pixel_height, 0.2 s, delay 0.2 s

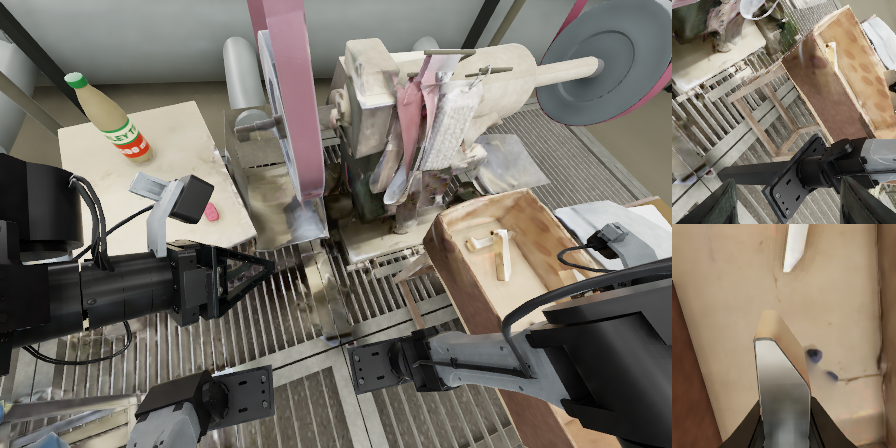R 464 394 78, 0 99 14, 98 -2 18, 19. L -75 299 90, 75 55 37, 66 -68 -33, 51. Camera 564, 8 89 45, 100 -9 0

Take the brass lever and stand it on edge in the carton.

R559313105484496502481 L251265265500500500501
